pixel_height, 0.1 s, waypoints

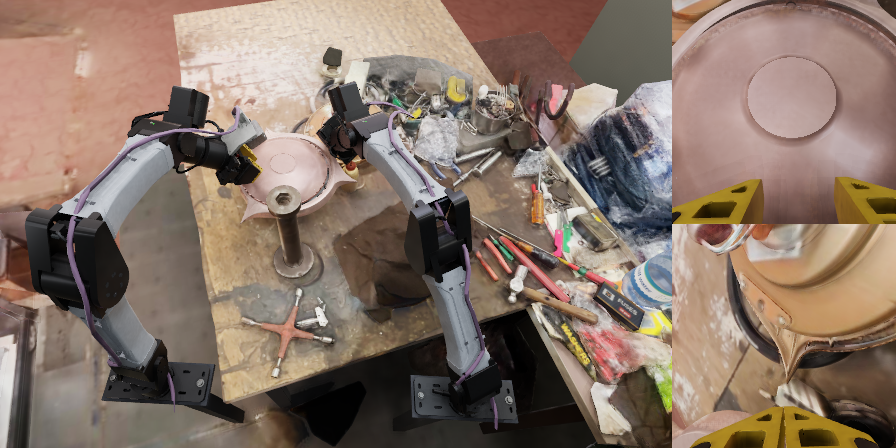R 1 743 661, -31 76 57, 65 60 -46, 0. L -162 685 541, 63 71 32, 46 -1 -89, 32. Camera 874, 2 87 50, 100 -2 0

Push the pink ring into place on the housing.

R330142132500500501500 L254165189500500500501
